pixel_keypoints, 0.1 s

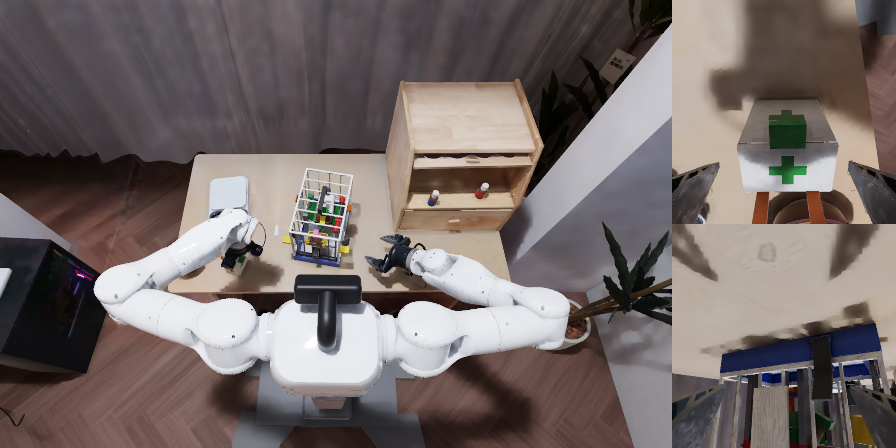R 134 79 1299, -63 -20 75, -65 67 -37, 85. L -336 102 1270, -26 40 88, -31 83 -46, 85. Camera 1274, 1 -48 -88

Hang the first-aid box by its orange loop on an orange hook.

R566549500549518501529553499 L400530514392572512406527515
